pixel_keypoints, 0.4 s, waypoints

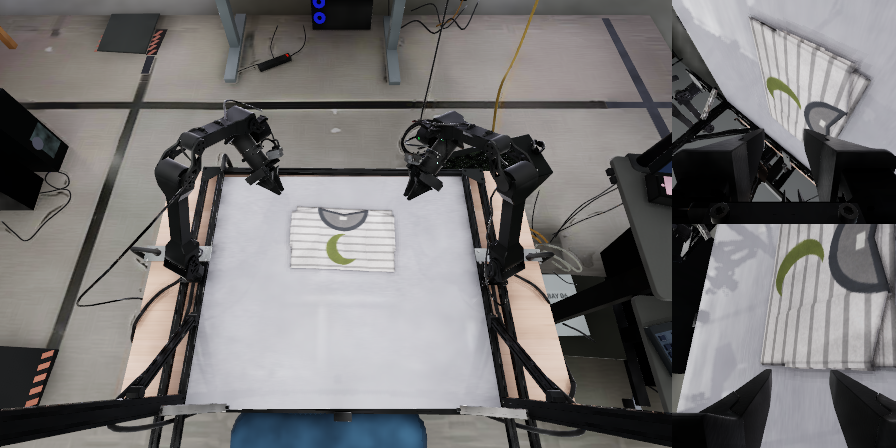R 220 -87 1024, -55 79 29, -7 -39 92, 33. L -172 -103 1026, 56 78 29, 7 -39 92, 33. Camera 1035, 0 -42 -91

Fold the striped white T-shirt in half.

R609405481585459480578447487 L407397481437440487431450480
